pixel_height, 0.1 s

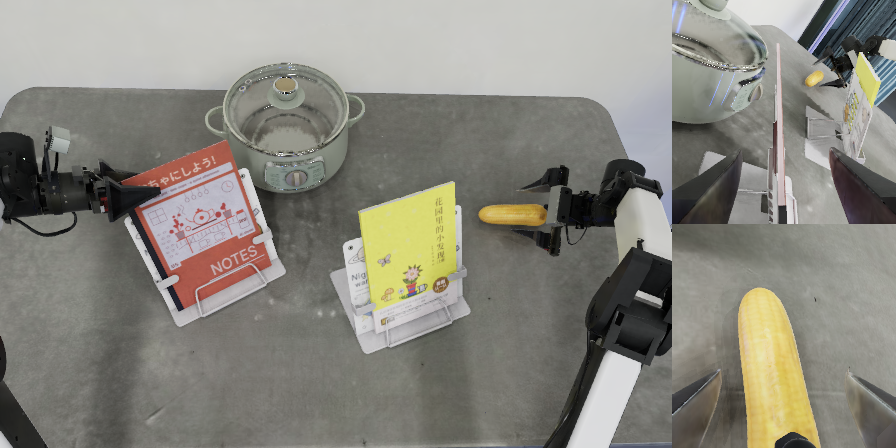R 405 811 544, -61 68 41, 18 -39 90, 76. L -250 643 457, 90 26 34, 43 -52 -74, 55. Camera 847, 5 85 53, 100 -5 0

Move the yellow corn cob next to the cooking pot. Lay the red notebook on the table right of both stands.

R515214025497501503499 L151188201501499502499
